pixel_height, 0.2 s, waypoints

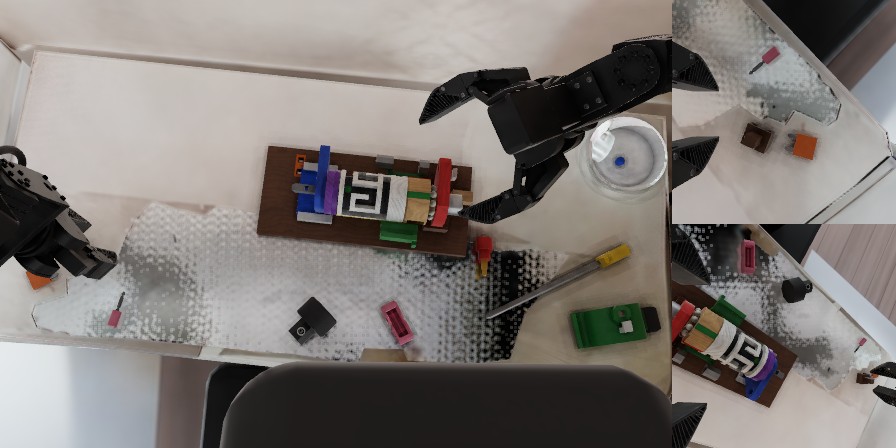R 107 695 212, -59 79 -13, -38 -14 91, 100. L -287 778 139, 4 100 7, -67 -3 74, 44. Camera 855, 0 98 21, 100 0 0

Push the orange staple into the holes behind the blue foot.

R436165160500500500499 L067252075498508502501
